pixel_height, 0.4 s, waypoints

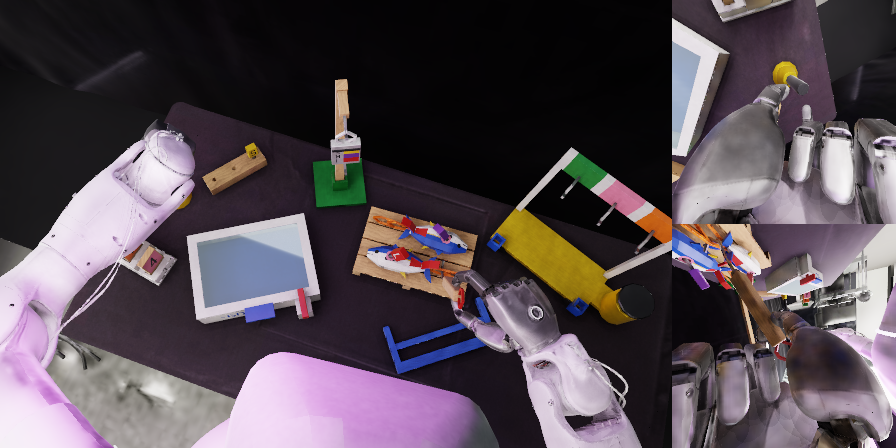R 201 831 174, -60 67 43, -10 47 -88, 16, tips -47 -81 193, -46 -107 194, -27 -77 97, -7 -80 91, 11 -88 81. L -334 905 434, -50 87 -2, -5 0 100, 35, tips -50 73 194, -49 116 194, -27 77 97, -6 80 92, 12 87 83. Camera 1032, 0 94 34, 100 0 0

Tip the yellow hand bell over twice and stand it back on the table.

R457291223501501501484t500501500i500501500 L168171126500500500502t500500500i500500500
